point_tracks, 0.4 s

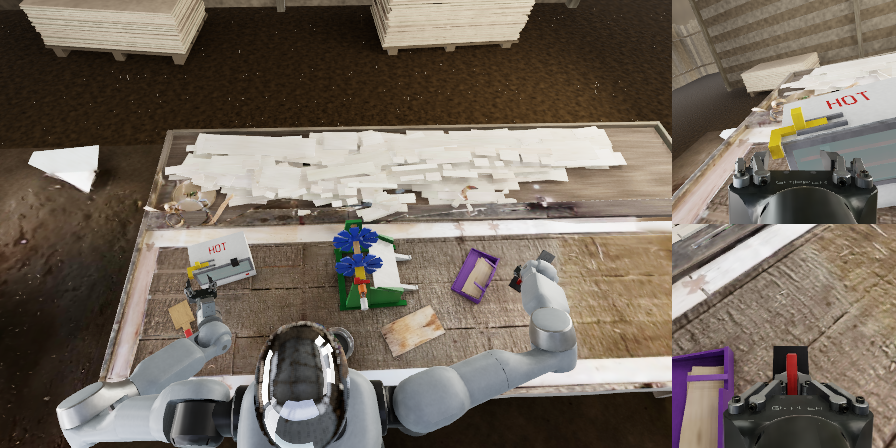R 712 202 1457, 30 15 94, 77 55 -34, 12. L -498 192 1380, -43 -52 74, 90 -14 42, 62. Camera 1412, 2 -55 -84
0: (528.2, 276.2, 1.344)
1: (518.9, 274.5, 1.462)
2: (526.7, 279.5, 1.452)
10: (203.8, 299.6, 1.292)
11: (209.8, 275.1, 1.398)
12: (186.0, 279.5, 1.363)

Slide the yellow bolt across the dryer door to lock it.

0: (528.0, 276.1, 1.344)
1: (520.2, 275.4, 1.460)
2: (525.1, 278.5, 1.454)
10: (207.5, 297.7, 1.294)
11: (213.3, 273.3, 1.399)
12: (189.5, 277.6, 1.365)
